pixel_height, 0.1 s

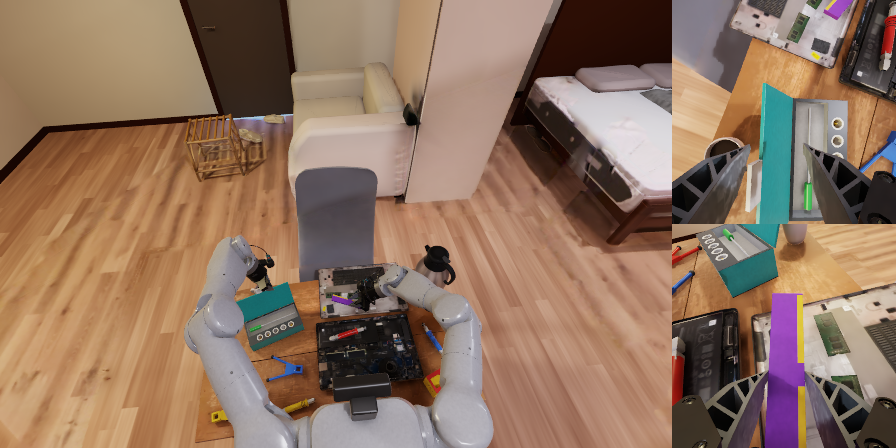R 22 1186 609, -73 68 2, 14 13 98, 29. L -294 1052 614, 27 96 8, 44 -5 -89, 43. Camera 1251, -3 75 66, 100 3 0

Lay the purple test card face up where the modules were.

R351300077496505520471 L274286199499497481501
